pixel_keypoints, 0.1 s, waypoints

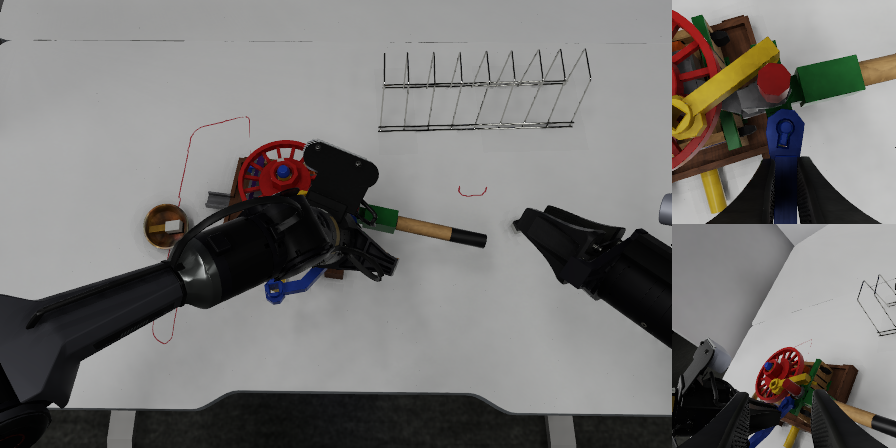R 200 -2 614, -64 -55 54, 66 -2 76, 33. L 3 16 763, 20 4 98, 90 40 -19, 11. Camera 853, -1 -42 -91

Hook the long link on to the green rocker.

R822609500695498497720496503 L472511497507521497493508495
